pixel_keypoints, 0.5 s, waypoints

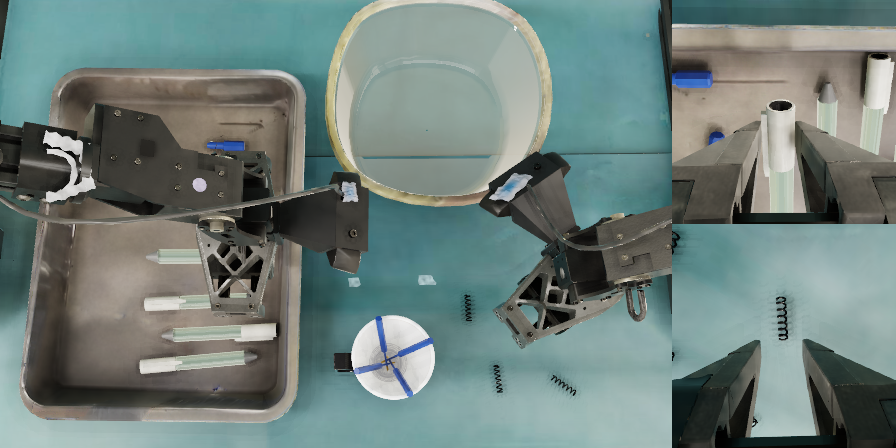R 226 80 769, 0 26 96, 83 -54 15, 23. L -88 31 753, 1 26 97, -2 97 -26, 17. Camera 812, 0 -26 -97

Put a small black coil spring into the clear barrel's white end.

R733575544686623537712593536 L399500494418559497418530492
